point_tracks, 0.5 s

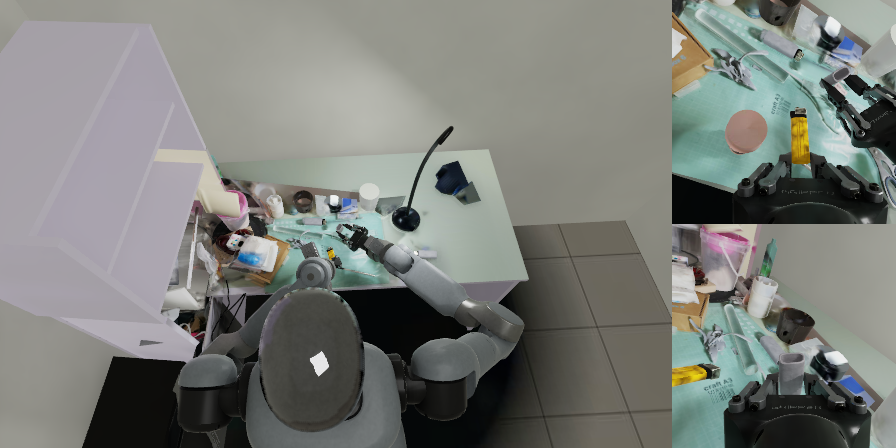R 14 17 1459, -62 -35 70, 57 -82 10, 29. L -10 131 1363, 16 -3 99, 89 -43 -16, 22. Camera 1335, -2 -50 -86
0: (361.8, 240.9, 1.375)
1: (336.1, 234.1, 1.457)
2: (343.6, 223.1, 1.462)
10: (326.5, 267.1, 1.245)
11: (338.6, 259.8, 1.360)
12: (327.7, 264.9, 1.367)

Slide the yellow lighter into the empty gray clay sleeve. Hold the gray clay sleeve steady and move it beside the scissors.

0: (360.9, 245.5, 1.380)
1: (337.5, 231.0, 1.455)
2: (340.4, 226.2, 1.452)
10: (321.7, 251.8, 1.226)
11: (337.3, 250.0, 1.337)
12: (333.0, 253.9, 1.341)
